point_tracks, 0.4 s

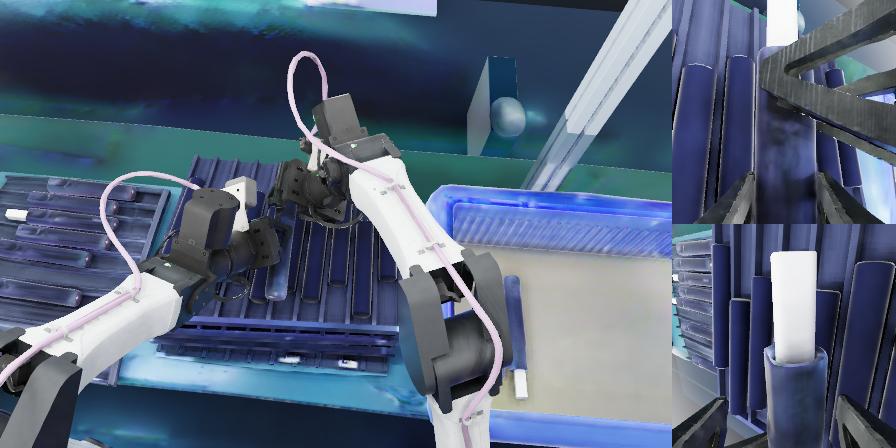R -76 -30 884, -59 22 78, 80 33 50, 57. L -91 15 869, 49 -23 84, 82 -20 -54, 30. Camera 1051, 2 -46 -89
0: (331.9, 184.0, 0.791)
1: (266.9, 196.5, 0.865)
2: (308.0, 213.5, 0.904)
10: (226.3, 255.1, 0.768)
11: (289.8, 230.7, 0.855)
12: (265.1, 237.0, 0.883)

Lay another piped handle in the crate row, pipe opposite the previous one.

0: (332.3, 188.4, 0.799)
1: (272.8, 203.0, 0.877)
2: (304.3, 216.1, 0.907)
10: (226.3, 255.2, 0.768)
11: (282.1, 232.7, 0.864)
12: (272.3, 235.2, 0.874)
